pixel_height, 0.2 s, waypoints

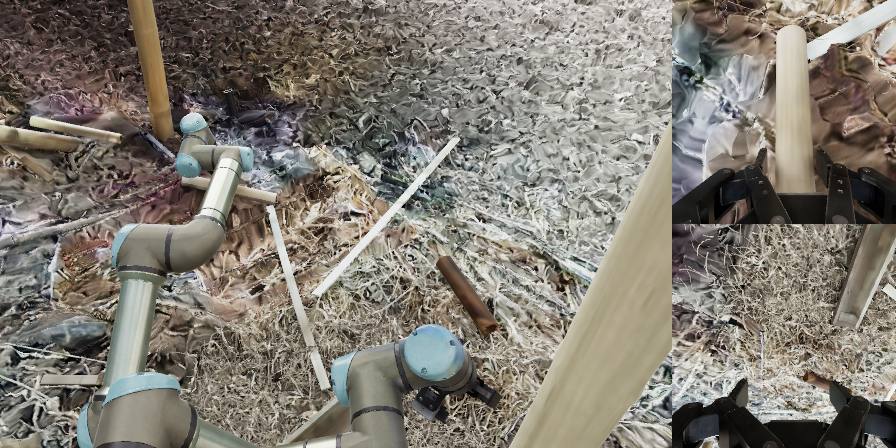R 239 939 569, 34 86 37, -75 1 66, 88. L -368 1261 1514, 22 96 17, -16 21 -96, 56. Camera 1352, 0 69 73, 100 0 0

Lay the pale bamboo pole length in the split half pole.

L230189085500500501499
